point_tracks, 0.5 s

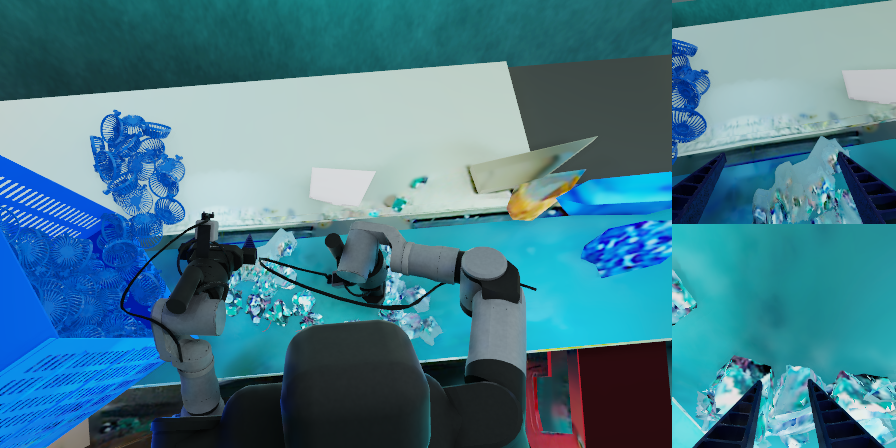R 121 182 1193, 19 46 87, 7 -89 45, 43. L -257 26 1053, 5 -55 83, 100 7 -2, 103. Camera 1220, -1 -35 -94
0: (376.5, 276.1, 1.089)
1: (381.1, 303.5, 1.179)
2: (381.7, 281.1, 1.207)
10: (212.5, 267.4, 0.953)
11: (253.0, 237.0, 1.052)
12: (201.0, 233.4, 1.054)

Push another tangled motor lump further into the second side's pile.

0: (380.3, 276.7, 1.086)
1: (384.4, 304.2, 1.176)
2: (384.5, 281.4, 1.205)
